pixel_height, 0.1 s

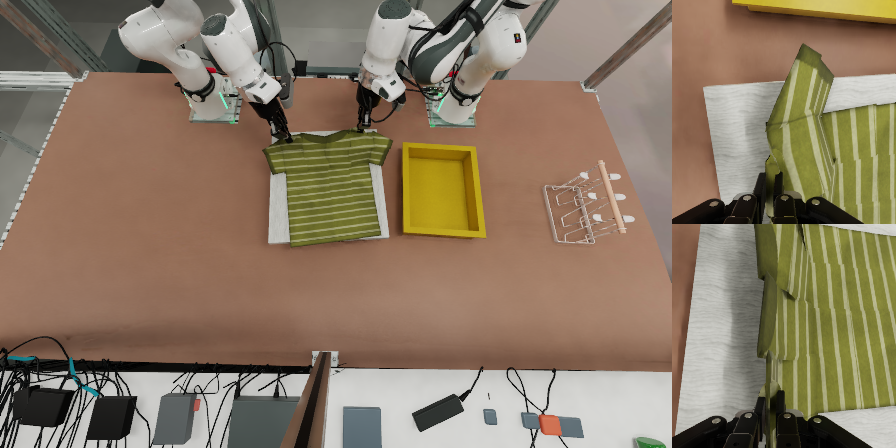R -157 738 553, 35 92 -18, 5 -21 -98, 12. L 83 728 587, -11 99 -9, 0 -9 -100, 11. Camera 936, 0 95 32, 100 0 0

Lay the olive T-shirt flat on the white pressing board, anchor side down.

R290134179495501504488 L358122180500502498489
